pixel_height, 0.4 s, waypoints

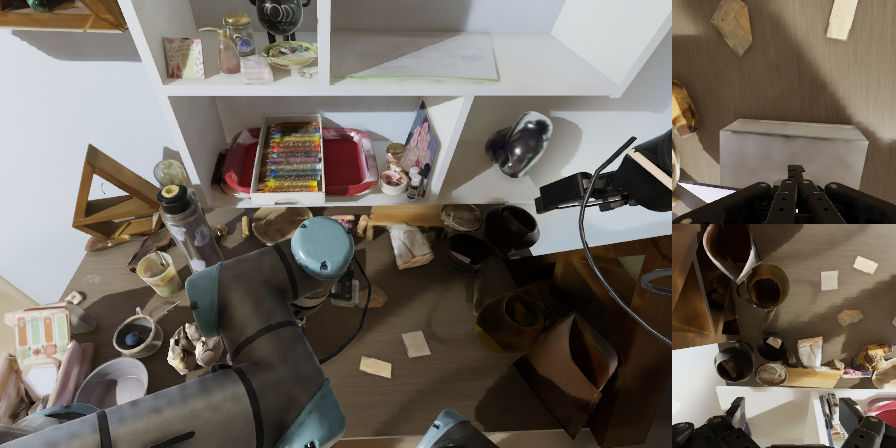R 334 316 312, -3 87 49, -100 1 -7, 88. L -74 601 281, -22 96 17, -6 16 -99, 0. Camera 742, 2 76 65, 100 -2 0

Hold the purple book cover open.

L268317183529508473501
